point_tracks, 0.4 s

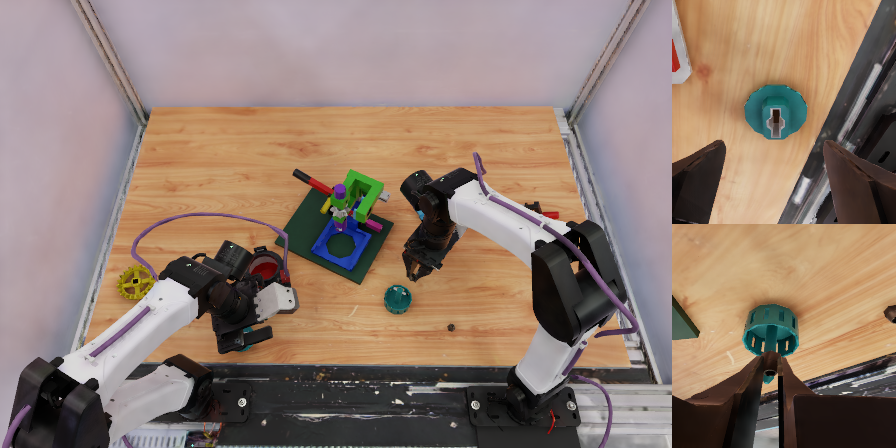R 160 97 954, 0 51 86, 78 54 -32, 13. L -187 202 923, 28 45 85, 23 83 -51, 73. Camera 954, -2 -52 -86
0: (425.2, 243.8, 0.851)
1: (408.9, 267.6, 0.960)
2: (422.5, 277.0, 0.949)
10: (208.7, 309.9, 0.821)
11: (243.0, 351.0, 0.899)
12: (236.8, 306.1, 0.947)

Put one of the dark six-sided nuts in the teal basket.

0: (418.8, 251.6, 0.872)
1: (406.3, 276.3, 0.978)
2: (414.2, 282.1, 0.971)
10: (208.7, 309.9, 0.821)
11: (243.1, 351.2, 0.899)
12: (236.8, 305.9, 0.947)
